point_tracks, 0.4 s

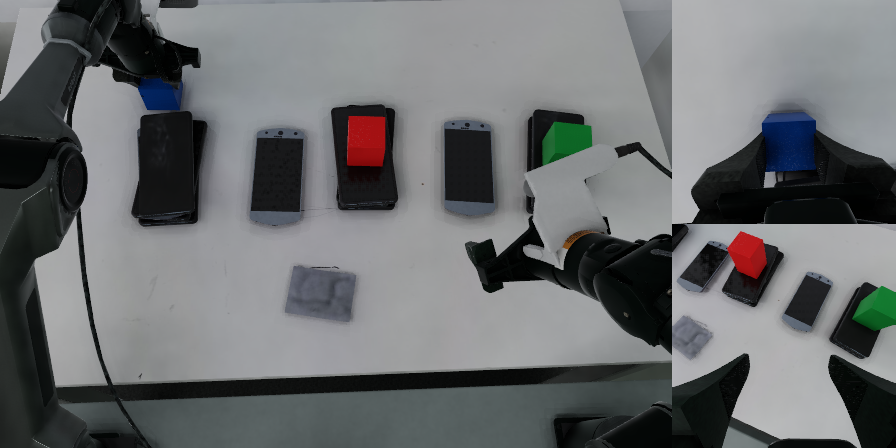R 200 17 662, -22 -15 96, 92 -36 16, 93. L -257 -208 838, -3 21 98, 100 0 2, 47. Camera 728, 1 -40 -92
0: (575.4, 260.8, 0.546)
1: (467.0, 256.9, 0.653)
2: (552.8, 221.3, 0.671)
10: (132.4, 37.8, 0.721)
11: (182.1, 81.3, 0.839)
12: (135.5, 80.8, 0.838)

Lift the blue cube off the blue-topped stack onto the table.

0: (575.5, 260.6, 0.546)
1: (466.4, 256.9, 0.653)
2: (553.1, 221.0, 0.671)
10: (132.0, 38.4, 0.720)
11: (180.9, 80.4, 0.838)
12: (138.0, 80.3, 0.837)
